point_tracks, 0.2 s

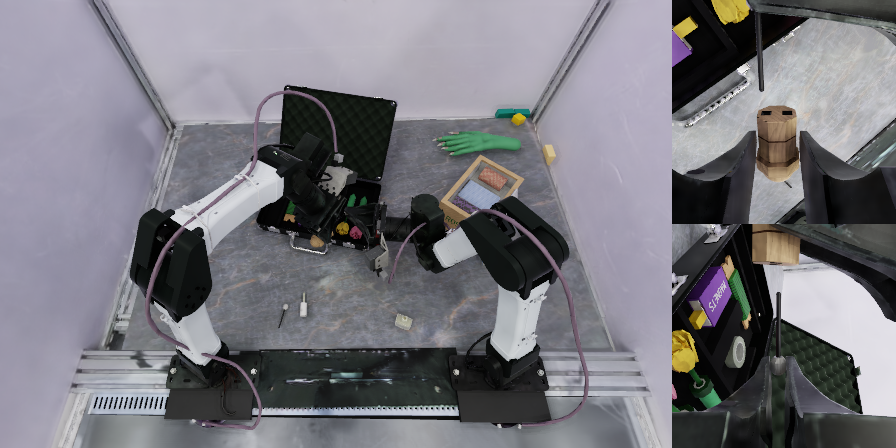R 32 -20 875, -98 -6 19, -11 -64 -76, 10. L -30 20 838, 43 40 81, 68 44 -58, 30. Camera 859, -3 -49 -87
0: (400.3, 218.3, 0.852)
1: (350.0, 219.6, 0.886)
2: (349.0, 211.3, 0.864)
10: (296.0, 210.4, 0.741)
11: (330.3, 237.9, 0.824)
12: (315.9, 228.0, 0.853)

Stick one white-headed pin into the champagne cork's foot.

0: (399.2, 219.6, 0.850)
1: (348.6, 219.4, 0.880)
2: (348.0, 213.9, 0.865)
10: (295.2, 212.1, 0.741)
11: (325.8, 235.1, 0.833)
12: (320.0, 231.1, 0.845)
